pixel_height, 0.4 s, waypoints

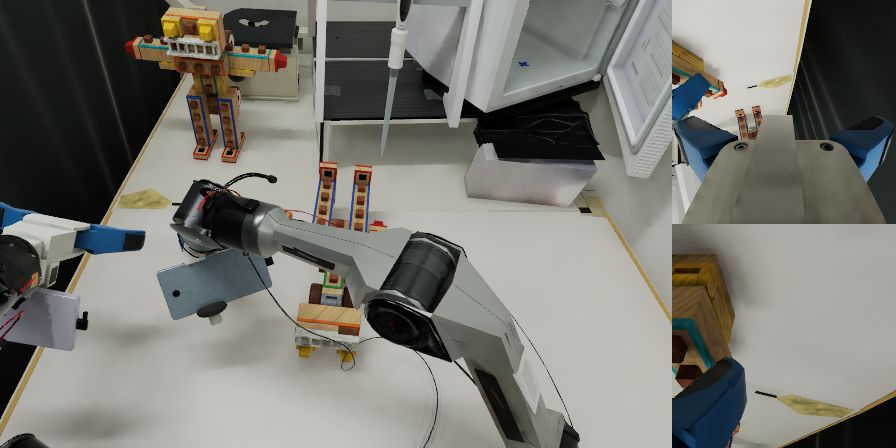R -190 634 507, -18 85 49, -92 4 -40, 52. L -336 505 425, -17 67 72, -96 -26 1, 52. Camera 705, 4 75 66, 100 -5 0

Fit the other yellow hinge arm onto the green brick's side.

R270261138512538500501 L106221191487537544501
